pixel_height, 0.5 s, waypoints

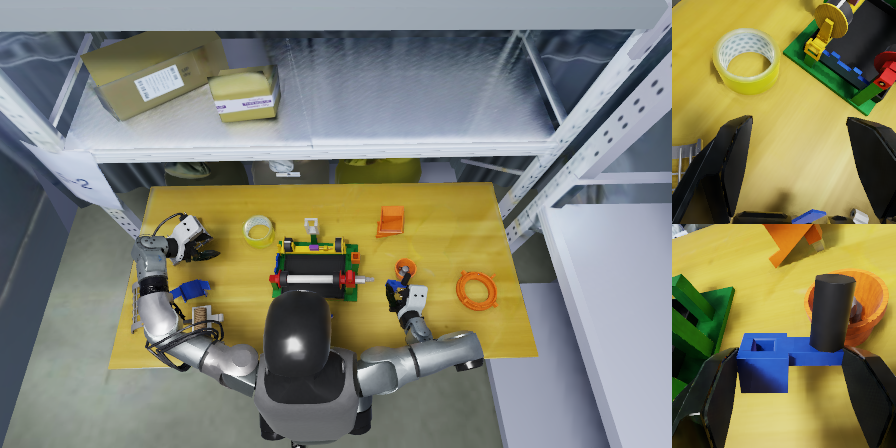R 200 1037 337, -17 41 89, 95 31 3, 55. L -312 918 410, 64 67 37, 57 -10 -82, 55. Camera 1116, 2 89 46, 100 -2 0

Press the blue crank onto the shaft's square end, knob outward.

R396284089510529537460 L212246198500500500499
